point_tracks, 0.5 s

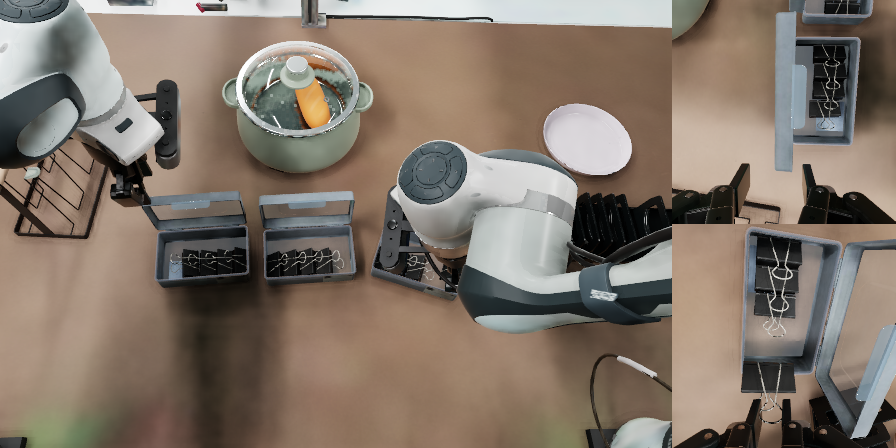R 206 60 806, 31 31 90, 15 -95 27, 20. L -303 -60 783, -4 43 90, 12 90 -42, 48. Camera 863, 4 -45 -89
0: (456.2, 240.4, 0.698)
1: (462.6, 273.1, 0.800)
2: (464.4, 249.2, 0.811)
10: (115.9, 141.4, 0.675)
11: (142.4, 204.5, 0.769)
12: (144.2, 167.2, 0.797)

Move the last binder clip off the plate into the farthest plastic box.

0: (450.1, 240.8, 0.727)
1: (457.2, 266.3, 0.832)
2: (457.7, 254.6, 0.838)
10: (115.9, 141.3, 0.675)
11: (142.3, 204.5, 0.769)
12: (144.1, 167.2, 0.797)
